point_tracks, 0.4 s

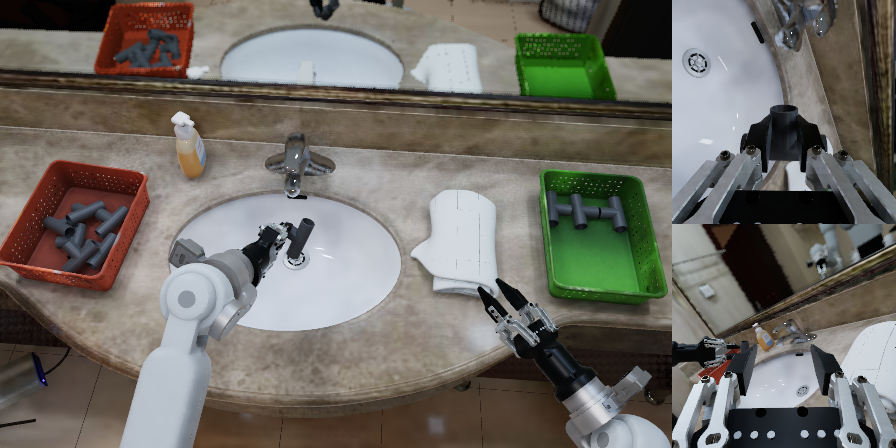R 246 101 911, -56 -73 38, 68 -15 71, 58. L -88 13 1027, 31 -32 90, 42 -80 -43, 23. Camera 1001, 0 -56 -83
0: (545.2, 349.9, 0.865)
1: (479.3, 293.9, 0.883)
2: (503.7, 282.3, 0.939)
10: (257.8, 256.1, 0.920)
11: (291.5, 221.6, 1.018)
12: (282.3, 240.7, 1.037)

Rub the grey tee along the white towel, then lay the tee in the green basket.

0: (522.4, 323.7, 0.933)
1: (460.9, 278.8, 0.932)
2: (468.8, 269.4, 0.984)
10: (308.1, 254.3, 0.926)
11: (357.0, 237.8, 1.011)
12: (353.3, 247.3, 1.019)
